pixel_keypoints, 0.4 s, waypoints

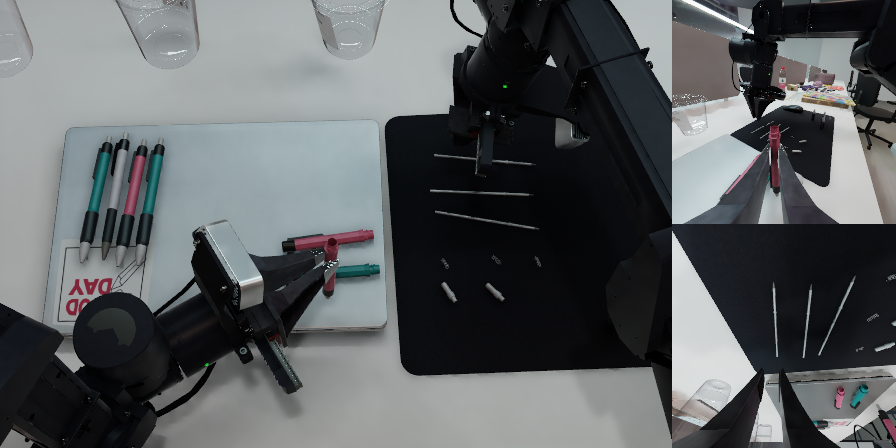R 124 -92 924, -18 40 90, -13 90 -42, 17. L -12 34 809, 86 -48 18, 51 74 -45, 9. Camera 849, -2 -44 -90

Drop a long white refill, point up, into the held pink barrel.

R680302546642372540639423538 L363664500492573503480546498
